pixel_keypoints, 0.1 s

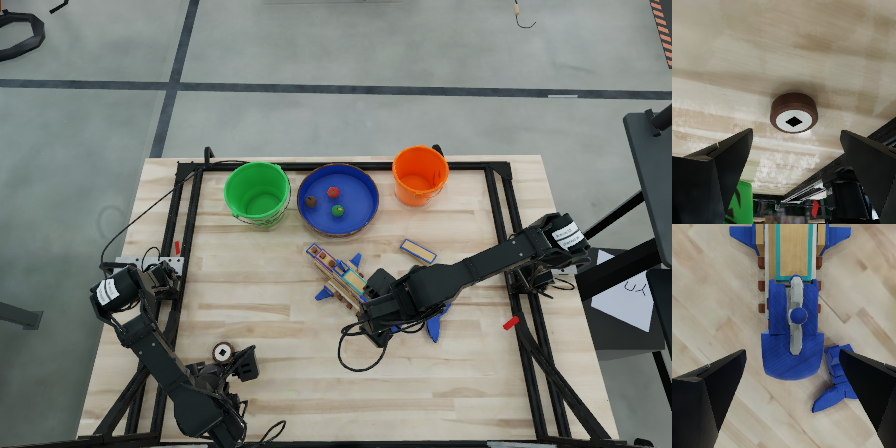R 119 189 893, -17 26 95, 68 -67 31, 77. L -271 317 921, -12 -5 99, -97 23 -10, 72. Camera 1021, -2 -43 -90

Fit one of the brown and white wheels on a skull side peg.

R570619502537651500567601502 L376735515365708512406691513
